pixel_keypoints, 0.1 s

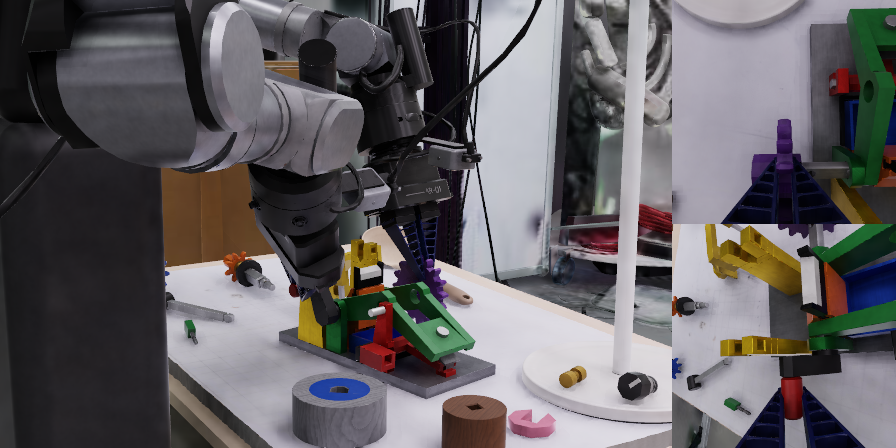R -38 72 1086, 5 54 84, 53 69 -48, 15. L 108 58 1180, 28 95 -12, -75 14 -64, 11. Camera 385, 0 -98 -21

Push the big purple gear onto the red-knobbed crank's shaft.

R457509500461586497470606503 L557433498579575501591571495
